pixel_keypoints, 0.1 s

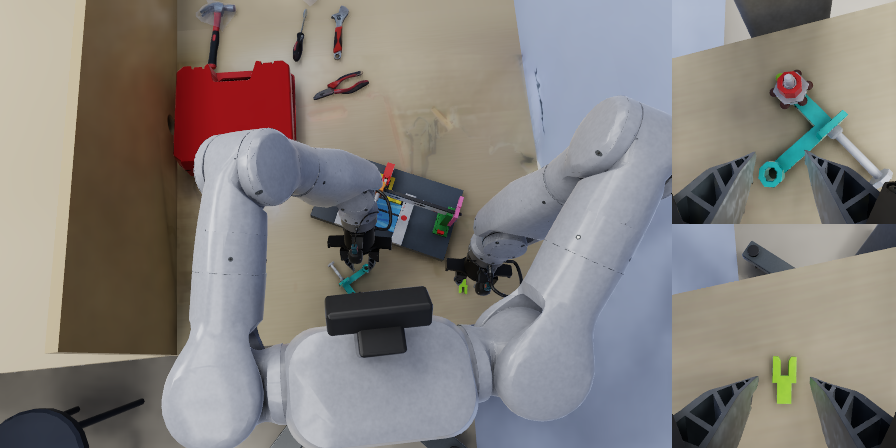R 311 142 1022, -3 53 85, -99 -11 4, 35. L 61 101 1024, 10 72 69, -99 -2 16, 34. Camera 1057, 0 -30 -95

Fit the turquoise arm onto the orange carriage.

R646555500643591500617586500 L519506508512563503538558506
